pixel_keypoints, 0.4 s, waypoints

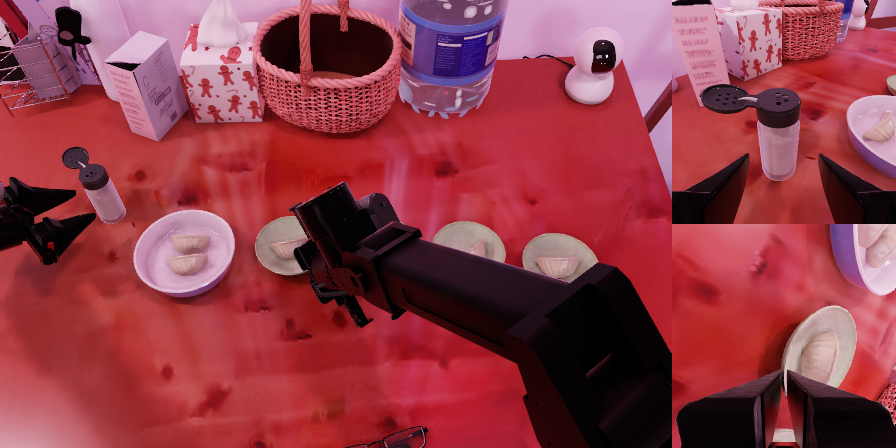R -32 59 816, -32 8 94, -48 -87 -9, 5. L -364 -24 853, 70 -30 64, 68 57 -47, 57. Camera 708, -3 -61 -79

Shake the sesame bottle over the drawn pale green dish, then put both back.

R506585486480595487472576488 L167504518269490516241443517
